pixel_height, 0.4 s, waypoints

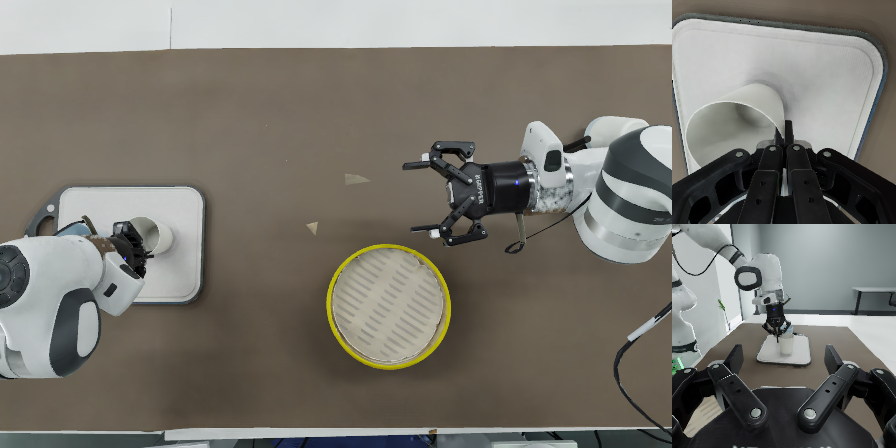R 91 619 100, -99 0 -11, -11 1 99, 88. L -376 819 23, 2 100 10, 11 9 -99, 3. Camera 896, -2 99 10, 100 2 0

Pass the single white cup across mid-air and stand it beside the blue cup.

R406197277500500500501 L144256076501500503527
